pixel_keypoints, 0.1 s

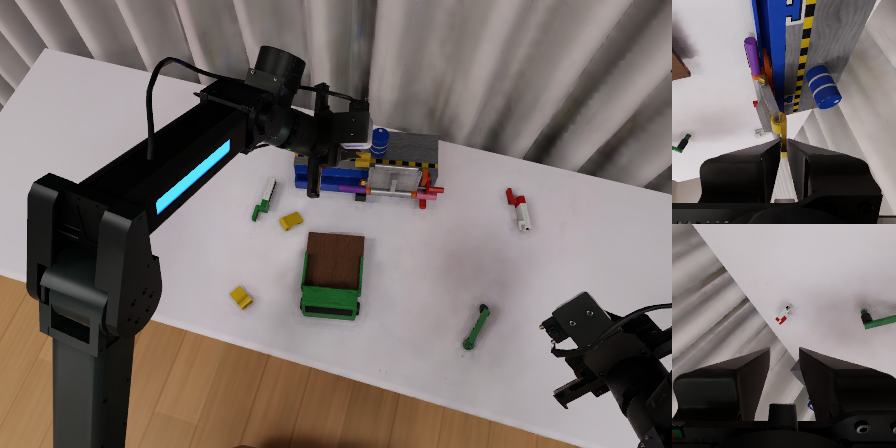R 332 126 558, 17 -36 92, -70 62 37, 24. L 28 -111 705, 72 15 68, 8 -99 13, 4. Camera 763, 0 -39 -92

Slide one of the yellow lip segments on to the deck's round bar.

R806749500780633498744664501 L461364500520388499519405500
